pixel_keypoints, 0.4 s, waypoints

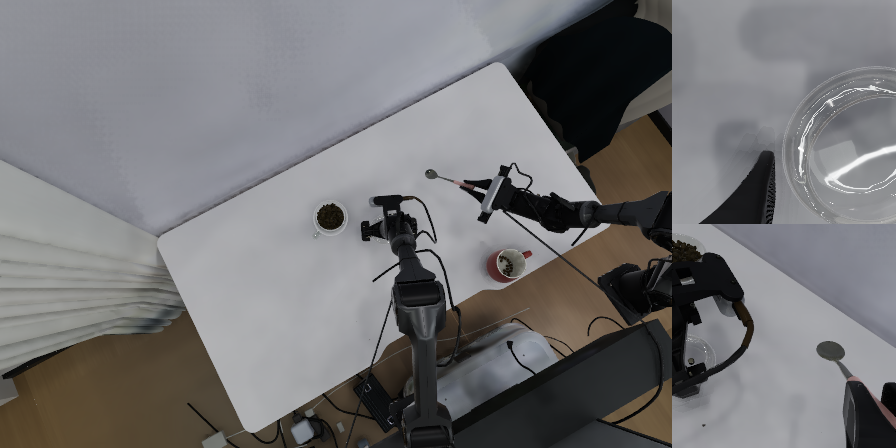R 328 -95 1165, -74 -34 58, 39 -92 -3, 10. L 146 16 1337, 0 5 100, 100 -9 1, 99. Camera 1335, 0 -22 -98

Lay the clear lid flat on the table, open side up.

R676465500629449500632437500 L557504497573503497529507497
